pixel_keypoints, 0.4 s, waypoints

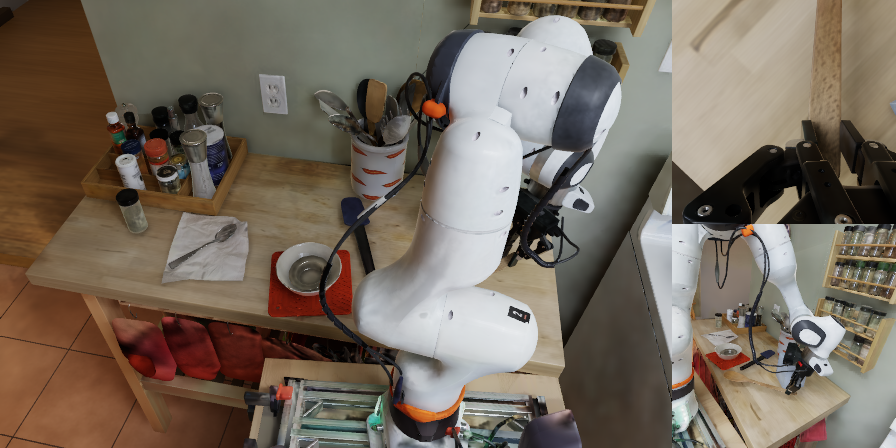R 379 74 1182, -27 79 55, -53 -60 60, 24. Camera 964, 0 -70 -71

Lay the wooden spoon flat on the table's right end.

R692502528672569533665561520
